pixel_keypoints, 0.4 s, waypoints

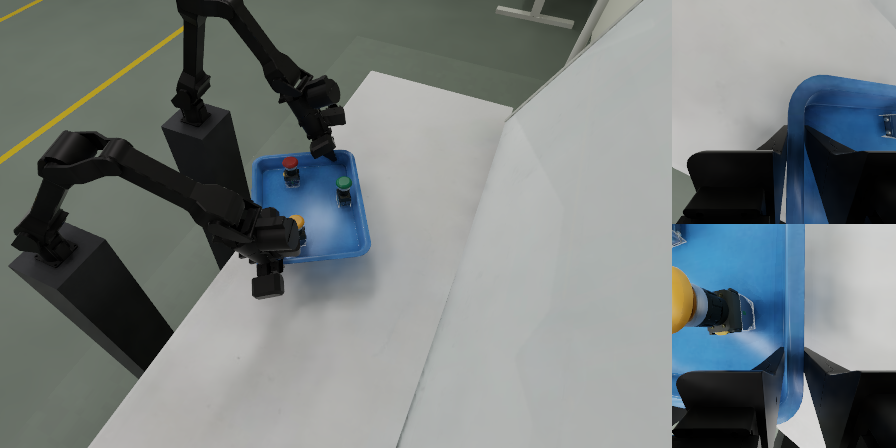R -123 82 922, 29 34 89, 11 92 -39, 14. L -10 -184 1129, 46 68 57, 12 59 -80, 14. Camera 874, 0 -61 -79

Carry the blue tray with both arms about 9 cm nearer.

R412545549438560540438573546 L467362539489416542489410532
